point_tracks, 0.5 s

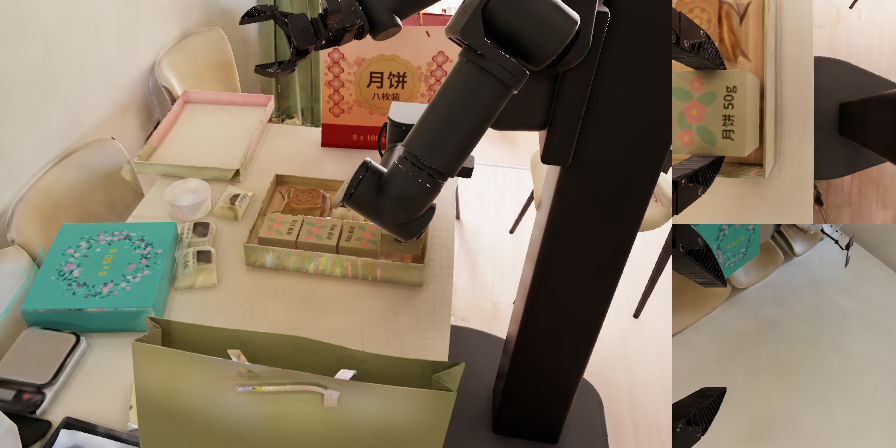R -200 -381 1361, -91 26 -32, -31 -94 14, 105. L 148 11 1383, 1 78 63, -18 62 -76, 86. Camera 966, 0 -78 -63
0: (294.8, 37.0, 1.400)
1: (251.1, 72.7, 1.353)
2: (234.0, 19.9, 1.370)
10: (407.4, 183.9, 1.308)
11: (401.4, 244.6, 1.343)
12: (406.2, 214.2, 1.424)

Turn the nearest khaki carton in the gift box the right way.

0: (294.7, 37.0, 1.400)
1: (251.1, 72.6, 1.353)
2: (233.9, 20.0, 1.370)
10: (405.7, 189.6, 1.318)
11: (399.9, 249.0, 1.355)
12: (404.6, 219.8, 1.432)
